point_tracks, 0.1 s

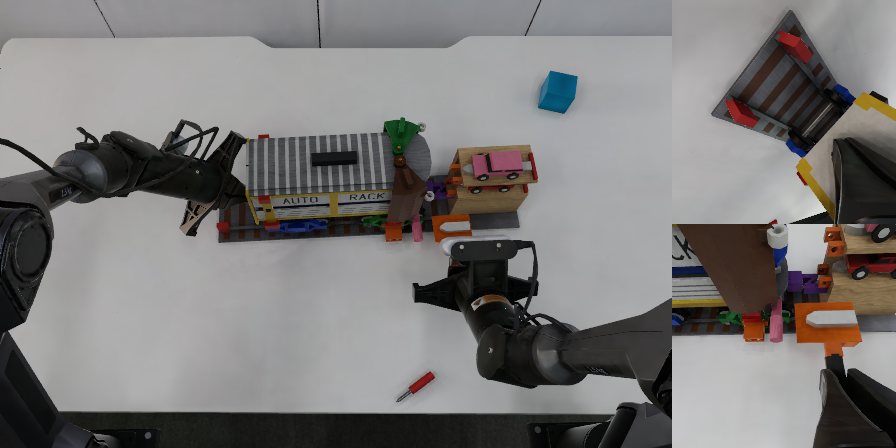R 182 60 793, -5 -37 93, 100 -5 3, 13. L -139 -48 843, 56 12 82, 51 -83 -22, 0. Camera 845, -1 -38 -92
0: (486.0, 307.4, 0.681)
1: (449.6, 265.5, 0.792)
2: (472.3, 264.2, 0.793)
10: (185.5, 177.9, 0.744)
11: (249.3, 187.5, 0.841)
12: (243.2, 198.4, 0.845)

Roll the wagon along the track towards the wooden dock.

0: (486.0, 307.4, 0.681)
1: (454.1, 265.2, 0.792)
2: (467.7, 264.5, 0.793)
10: (186.6, 177.3, 0.744)
11: (250.8, 186.6, 0.840)
12: (244.8, 197.5, 0.844)
